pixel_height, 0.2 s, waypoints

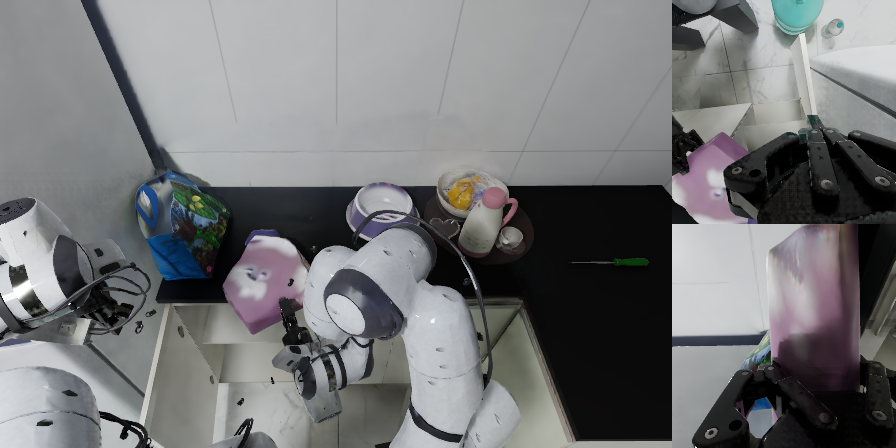R -159 959 575, -42 1 91, 1 100 0, 68. L -449 720 367, 1 100 -1, -100 1 8, 0. Camera 1389, 0 74 67, 100 0 0

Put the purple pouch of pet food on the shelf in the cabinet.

R279295461500500500461
